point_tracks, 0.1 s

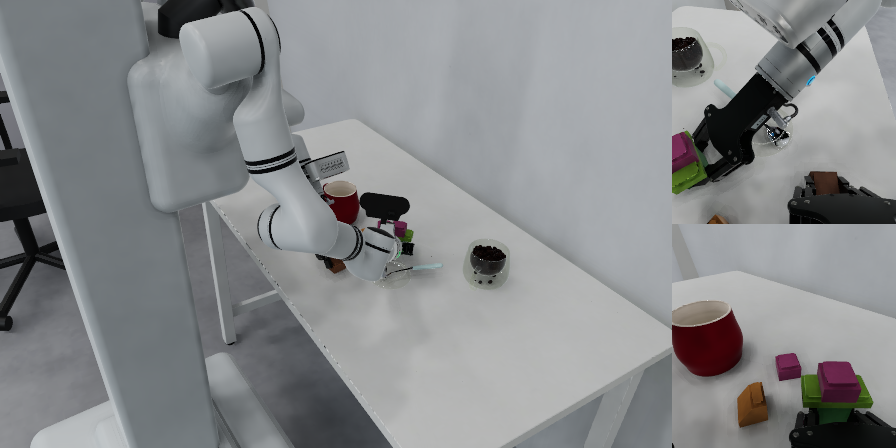R 138 50 1295, 23 2 97, 96 14 -23, 31. L -2 74 1228, 35 93 9, -78 34 -52, 31. Camera 780, 0 -83 -56
0: (389.2, 247.1, 1.179)
1: (385.6, 244.3, 1.301)
2: (408.0, 247.7, 1.289)
10: (315.2, 206.3, 1.217)
11: (325.5, 263.1, 1.214)
12: (344.1, 254.2, 1.241)

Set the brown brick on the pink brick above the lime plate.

0: (389.1, 247.0, 1.179)
1: (388.3, 244.7, 1.300)
2: (405.2, 247.3, 1.291)
10: (314.5, 190.2, 1.194)
11: (329.3, 246.3, 1.194)
12: (342.9, 239.5, 1.215)
